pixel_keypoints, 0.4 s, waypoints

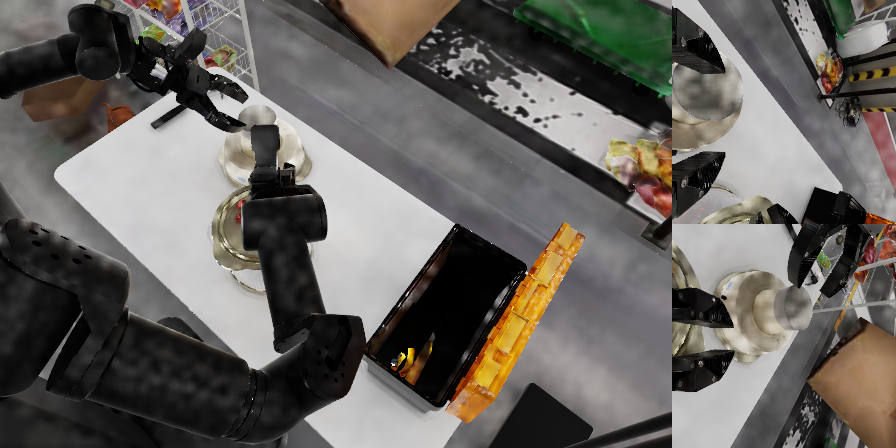R -127 -119 1042, -2 -35 94, 100 -2 2, 25. L -212 -257 1111, 75 32 58, 3 85 -52, 82. Camera 1024, 0 -53 -85

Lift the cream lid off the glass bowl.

R441507421447478433464482429 L418288421446363453453335432
